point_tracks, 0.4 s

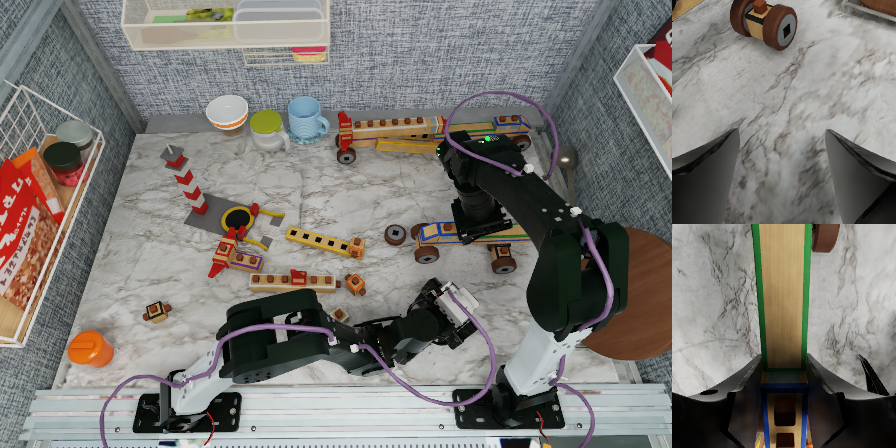R 277 19 858, 42 45 79, 5 86 -51, 32. L 253 167 848, 79 -42 45, 59 72 -37, 69. Camera 859, -2 -54 -84
0: (457.1, 205.3, 0.763)
1: (465.1, 222.2, 0.871)
2: (470.5, 243.8, 0.844)
10: (417.4, 335.6, 0.794)
11: (473.0, 321.6, 0.832)
12: (442.9, 287.6, 0.865)

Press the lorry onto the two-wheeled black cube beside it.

0: (459.6, 212.4, 0.787)
1: (472.4, 236.1, 0.881)
2: (474.2, 244.2, 0.871)
10: (425.4, 326.5, 0.796)
11: (486.8, 316.6, 0.813)
12: (459.1, 279.1, 0.846)
